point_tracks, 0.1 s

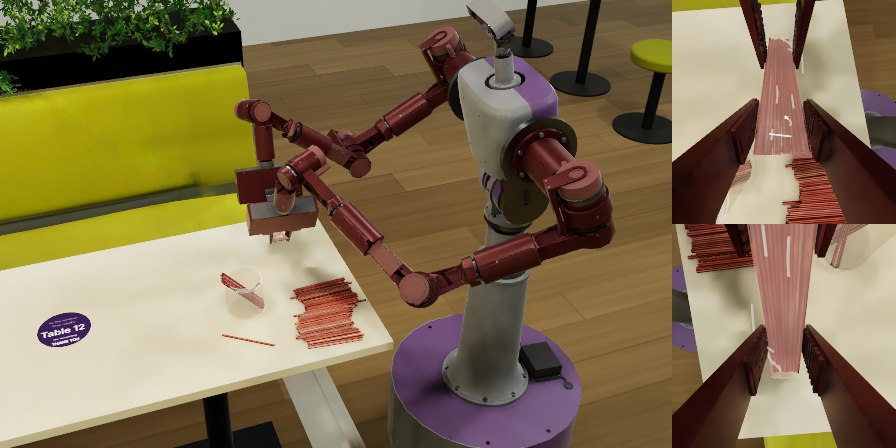R -160 9 2013, 8 96 26, -97 14 -22, 26. L -141 32 1951, -12 44 89, 97 -14 20, 35. Base. Camera 1255, 0 -83 -56
0: (268.4, 181.6, 1.982)
1: (282.2, 226.1, 2.018)
2: (264.4, 228.7, 2.008)
10: (282.0, 215.1, 1.844)
11: (289.9, 235.3, 1.956)
12: (268.1, 238.4, 1.945)
base: (0.000, 0.000, 0.000)

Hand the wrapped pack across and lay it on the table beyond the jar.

0: (268.4, 181.7, 1.982)
1: (288.6, 225.3, 2.022)
2: (257.9, 229.7, 2.004)
10: (282.1, 215.2, 1.844)
11: (288.8, 235.5, 1.956)
12: (269.3, 238.3, 1.946)
